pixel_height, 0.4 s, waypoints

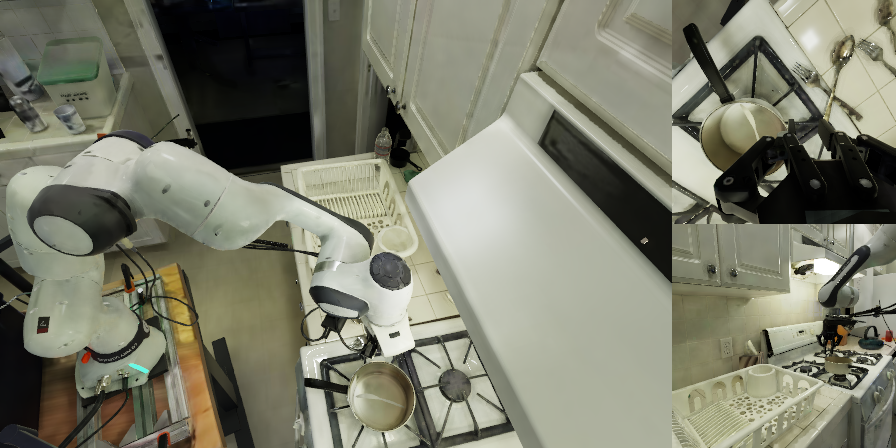R 95 816 316, 2 100 6, 45 -6 89, 30. Camera 966, 0 77 64, 100 0 0

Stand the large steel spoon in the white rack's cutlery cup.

R369316055485506487499
